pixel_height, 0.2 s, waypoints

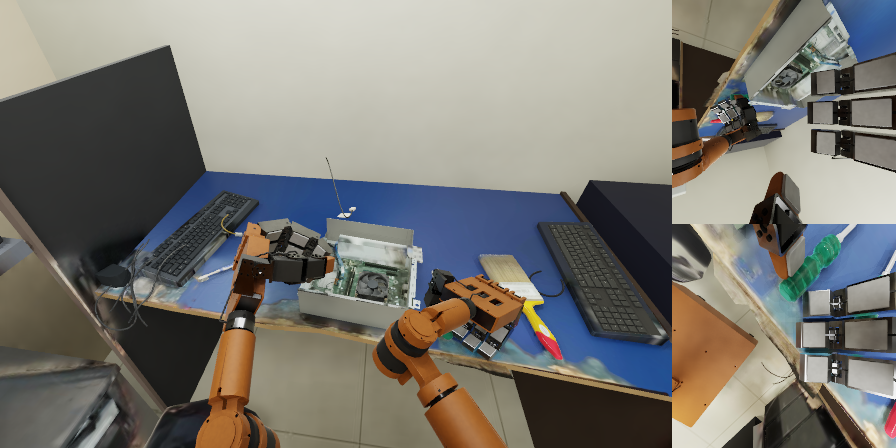R 269 678 443, -41 88 -23, -89 -33 32, 27, tips -134 -56 129, -132 -93 128, -101 -113 122, -80 -139 109. L -24 421 416, 95 30 0, -21 64 74, 47, tips -135 60 128, -143 115 128, -116 140 127, -92 164 116. Base. Camera 701, 0 62 78, 100 1 0

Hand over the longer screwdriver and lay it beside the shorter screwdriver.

R450330026500500500506t500499499i496497502m492493503r493493503 L324263280500500500499i500500500m500500500r500500500 B500500500
